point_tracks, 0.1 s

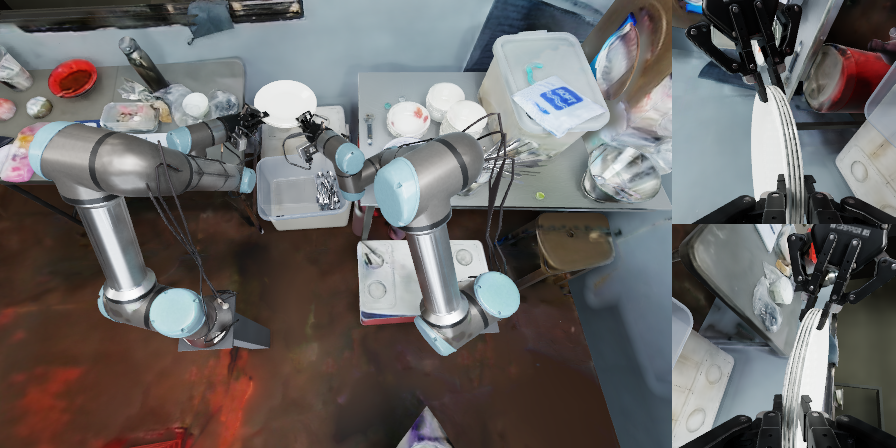R -117 -339 1130, -52 -54 66, -22 -66 -72, 18. L -240 -356 1135, 65 -43 63, -30 62 73, 18. Camera 1076, -1 -38 -92
0: (318.3, 135.6, 1.051)
1: (302.5, 127.1, 1.144)
2: (299.1, 117.2, 1.116)
10: (234.2, 126.4, 1.059)
11: (263.5, 122.3, 1.148)
12: (265.1, 112.7, 1.121)

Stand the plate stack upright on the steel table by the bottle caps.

0: (319.3, 134.5, 1.048)
1: (302.7, 123.5, 1.134)
2: (300.9, 118.2, 1.120)
10: (233.8, 125.5, 1.058)
11: (263.4, 118.9, 1.140)
12: (264.2, 113.8, 1.126)
